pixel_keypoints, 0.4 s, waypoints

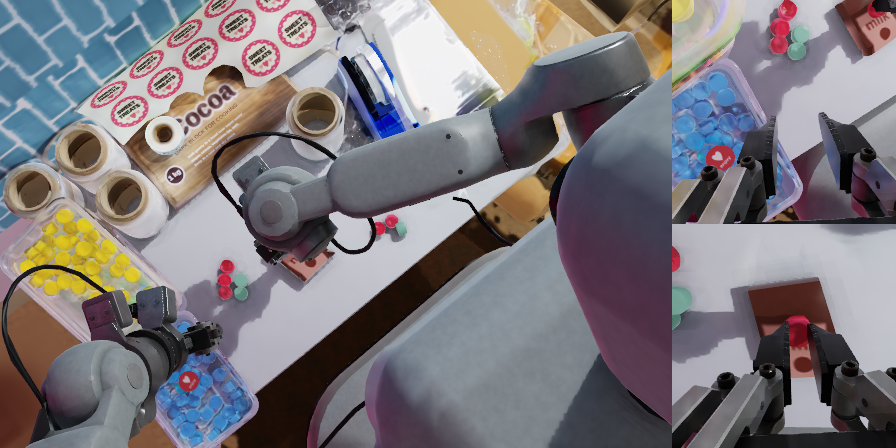R -65 31 1249, 1 17 99, 74 -66 11, 15. L -171 147 1143, 24 -3 97, 92 -31 -24, 27. Camera 1280, 0 -17 -99

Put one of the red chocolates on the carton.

R450512501448541501463522500 L335687500387658500359670500
